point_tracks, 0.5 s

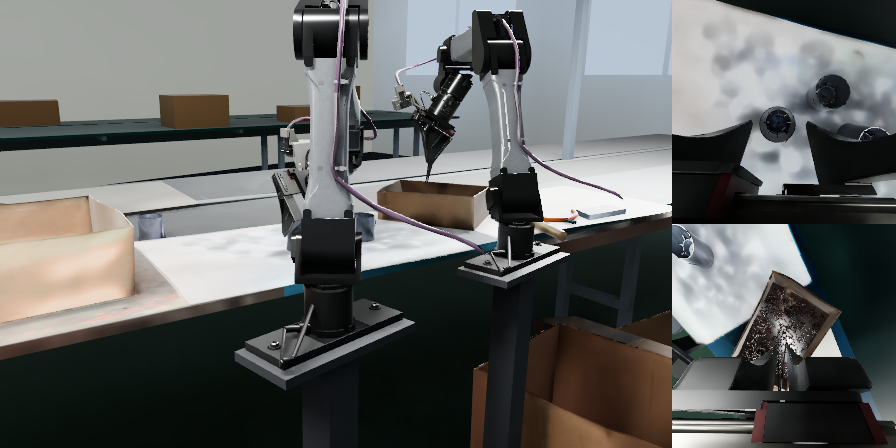R 219 -157 1398, -52 83 17, -5 -23 97, 14. L -65 0 1151, -52 46 72, 74 -17 65, 85. Camera 331, 0 -97 -24
0: (457.3, 113.8, 1.377)
1: (430.4, 158.7, 1.381)
2: (427.4, 156.8, 1.415)
10: (334.9, 193.5, 1.065)
11: (322.8, 219.7, 1.185)
12: (281.1, 229.0, 1.117)

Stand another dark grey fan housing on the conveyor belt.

0: (457.3, 113.7, 1.377)
1: (430.3, 158.6, 1.382)
2: (427.5, 156.9, 1.414)
10: (334.7, 197.7, 1.067)
11: (322.8, 224.8, 1.186)
12: (281.2, 234.4, 1.117)
